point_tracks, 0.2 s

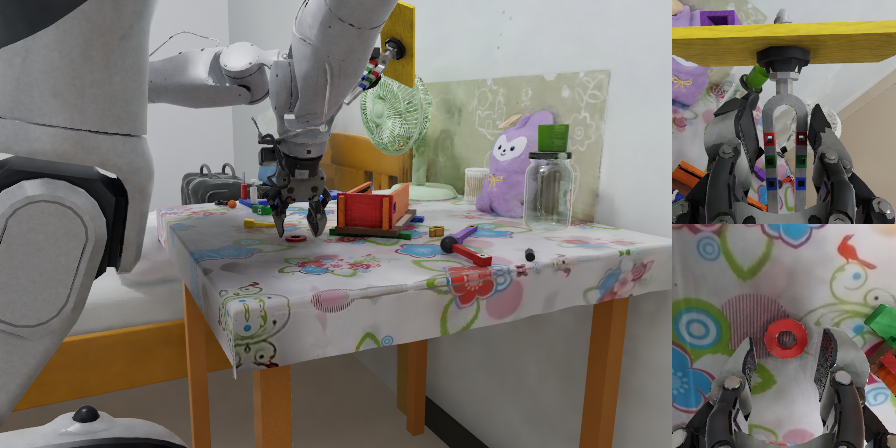R -66 11 890, -11 85 51, 95 -7 31, 51. L 72 -298 980, 99 -6 -10, -12 -50 -86, 39. Camera 207, 0 -98 -20
0: (301.8, 166.1, 0.829)
1: (276.0, 232.3, 0.879)
2: (316.9, 229.4, 0.901)
10: (311.1, 68.9, 0.993)
11: (374.1, 50.8, 0.955)
12: (375.8, 74.8, 1.005)

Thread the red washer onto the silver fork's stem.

0: (301.7, 168.6, 0.832)
1: (284.2, 233.8, 0.886)
2: (308.4, 232.1, 0.899)
10: (311.1, 69.1, 0.993)
11: (374.2, 53.3, 0.960)
12: (375.7, 72.8, 1.001)
